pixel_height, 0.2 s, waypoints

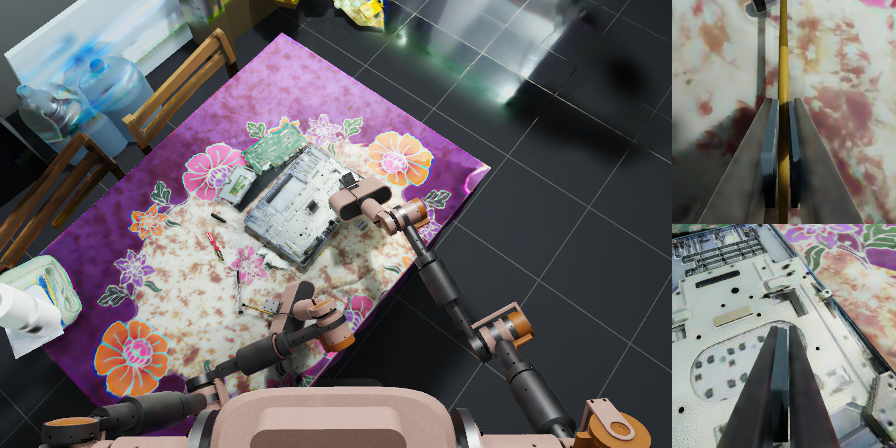R -5 1264 633, -35 64 68, 89 -1 46, 0. L -178 1272 275, -47 87 15, 31 0 95, 5. Camera 1307, -2 93 38, 100 2 0

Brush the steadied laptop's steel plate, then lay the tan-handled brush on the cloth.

R343184040499500500500 L274307067498508499495
